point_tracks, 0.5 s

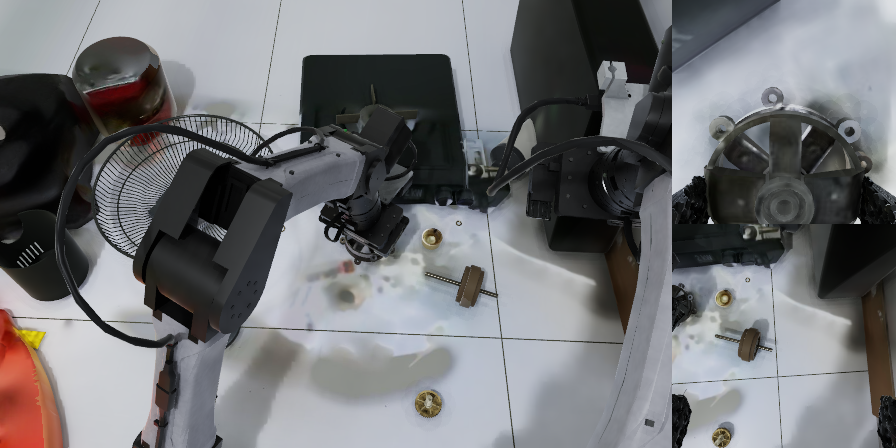R 249 -26 585, 6 10 99, 99 11 -7, 94. L 48 16 894, 14 37 92, 83 46 -31, 71. Camera 779, 0 -56 -83
0: (639.0, 177.2, 0.466)
1: (526.6, 192.0, 0.589)
2: (642.2, 204.2, 0.581)
10: (358.9, 202.7, 0.784)
11: (392.6, 248.1, 0.880)
12: (342.3, 220.6, 0.908)

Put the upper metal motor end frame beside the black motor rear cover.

0: (639.0, 177.2, 0.466)
1: (526.5, 192.0, 0.589)
2: (642.2, 204.2, 0.581)
10: (359.0, 201.1, 0.782)
11: (381.2, 240.4, 0.885)
12: (353.3, 225.2, 0.900)
